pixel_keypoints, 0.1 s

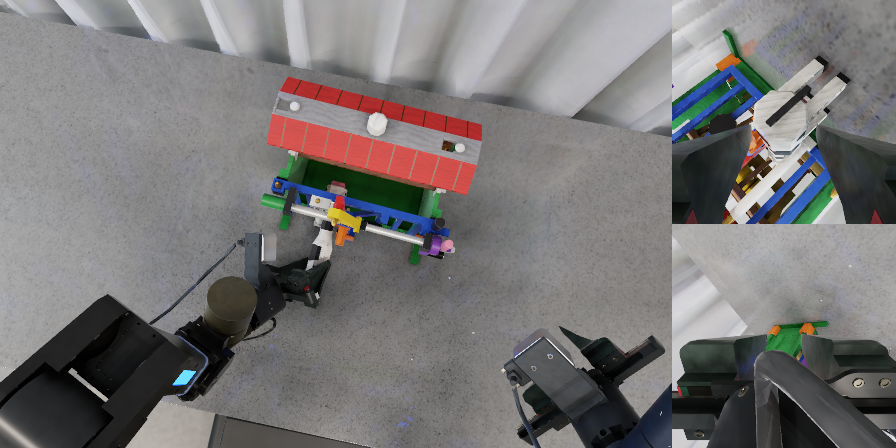R 260 142 534, -2 -45 89, -65 69 33, 34. L -35 66 716, 67 -44 60, -67 -3 74, 52. Camera 768, 1 -21 -98

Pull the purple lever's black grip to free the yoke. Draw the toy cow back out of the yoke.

R750742575699606556669658553 L420623500464559503494565498
